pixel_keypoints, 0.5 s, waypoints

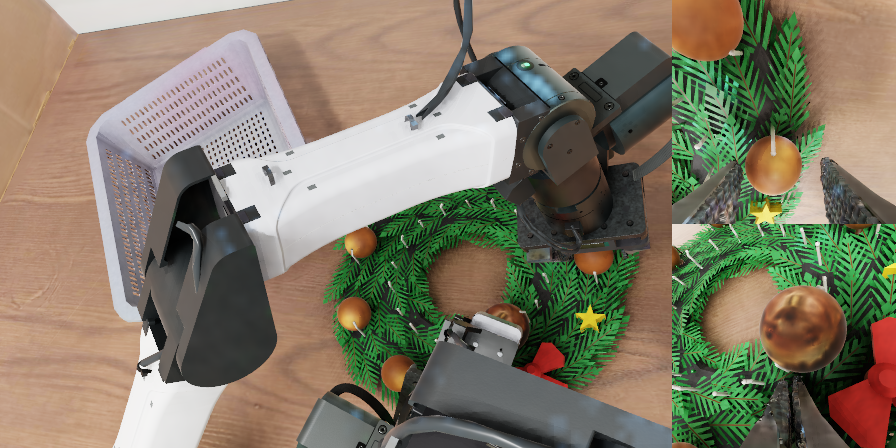R 138 136 698, 41 -38 83, 90 33 -29, 0. L 243 20 684, 47 41 78, 88 -13 -46, 46. Camera 699, -39 -48 -79

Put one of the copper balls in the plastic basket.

R614838506640725509660737509 L732467516794542517718553516
